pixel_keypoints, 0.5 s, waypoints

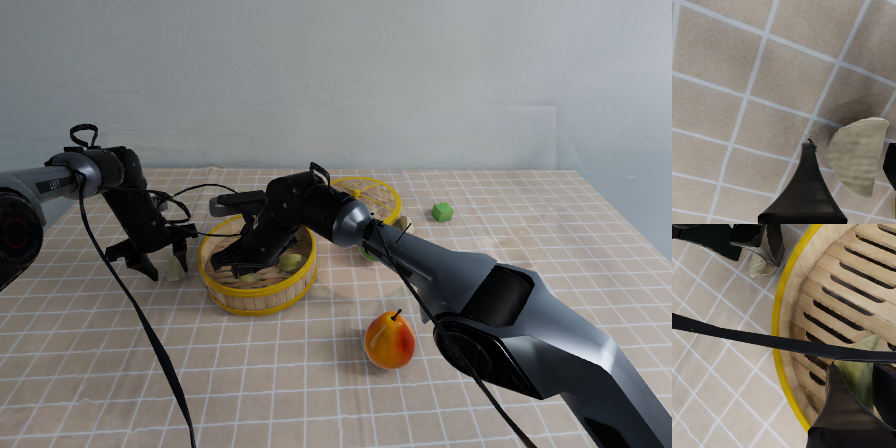R -161 78 568, -51 52 68, 72 -19 67, 23. L -317 85 619, 5 76 65, 92 -29 27, 47. Camera 502, 2 -75 -66

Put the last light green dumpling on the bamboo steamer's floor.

R434529529395585516424571533 L312501517345569505333574525
